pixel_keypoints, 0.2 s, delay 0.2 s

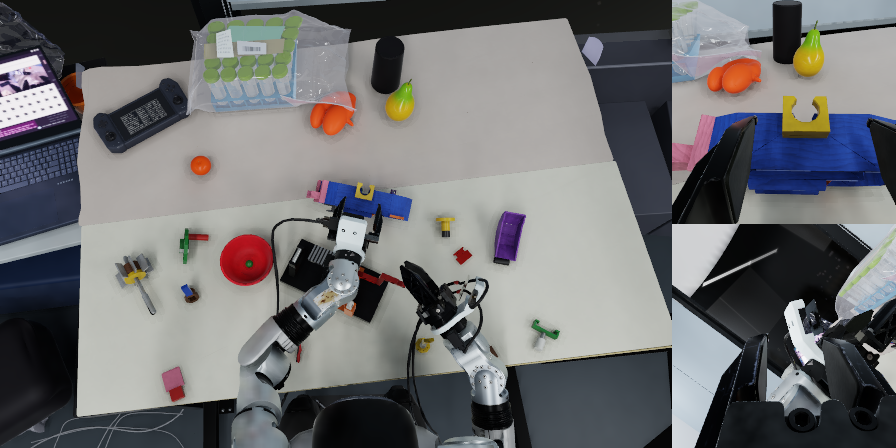R 120 76 846, -62 -78 -1, 27 -23 93, 30. L 48 -35 970, 23 -85 48, 97 22 -9, 60. Camera 1021, -1 -36 -93

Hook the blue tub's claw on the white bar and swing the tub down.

R616651500569576497574560503 L514541520546467520510456519
